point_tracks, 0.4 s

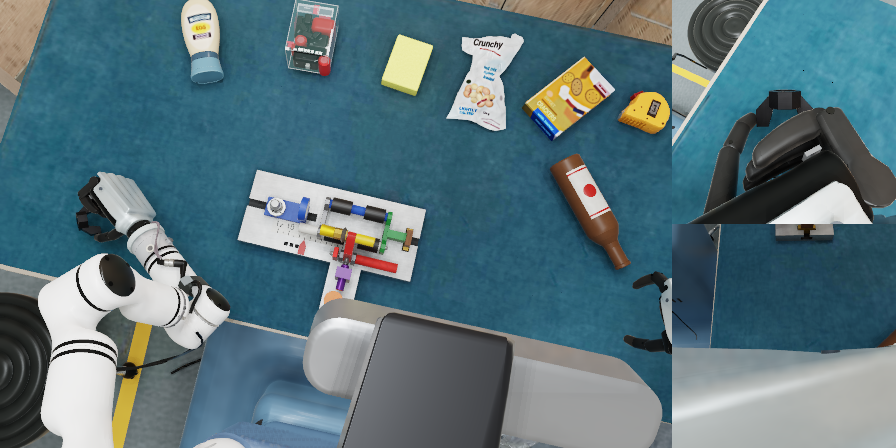R 442 132 925, -55 1 83, 26 -95 18, 70, tips -32 60 139, -36 143 137, -30 80 72, -46 83 67, -64 89 60. L -420 -9 1102, -58 32 75, -26 -95 20, 55, tips 35 66 137, 39 136 135, 32 81 71, 49 85 65, 65 90 57. Camera 1125, 0 -19 -98
0: (722.9, 323.3, 0.825)
1: (630.7, 343.5, 0.917)
2: (641.2, 283.8, 0.934)
3: (-0.032, 0.060, 0.139)
4: (-0.036, 0.143, 0.137)
5: (-0.030, 0.080, 0.072)
6: (-0.046, 0.083, 0.067)
7: (-0.064, 0.089, 0.060)
10: (118.4, 194.7, 1.012)
11: (93.0, 198.7, 1.110)
12: (100.7, 239.0, 1.095)
13: (0.035, 0.066, 0.137)
14: (0.039, 0.136, 0.135)
15: (0.032, 0.081, 0.071)
16: (0.049, 0.085, 0.065)
17: (0.065, 0.090, 0.057)

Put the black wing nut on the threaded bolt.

0: (723.0, 323.2, 0.825)
1: (630.5, 345.0, 0.916)
2: (641.6, 282.1, 0.934)
3: (-0.032, 0.061, 0.139)
10: (100.7, 184.8, 0.920)
11: (112.1, 197.4, 1.038)
12: (115.8, 214.8, 1.032)
13: (0.035, 0.065, 0.138)
